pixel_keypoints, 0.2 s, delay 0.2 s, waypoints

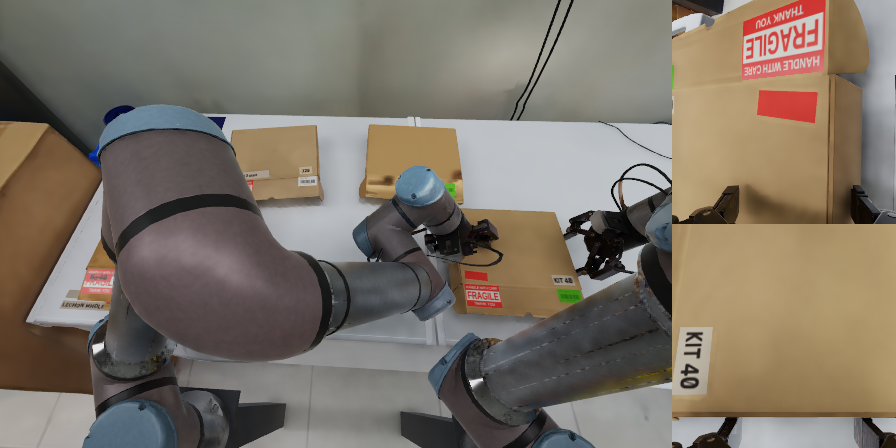R 564 80 752, -24 47 85, 6 -87 50, 88. L 325 62 752, 60 42 68, -80 26 54, 88. Camera 750, -2 -50 -87

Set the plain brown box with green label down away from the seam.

R778517500735580500722520500 L614508499609545499654530499
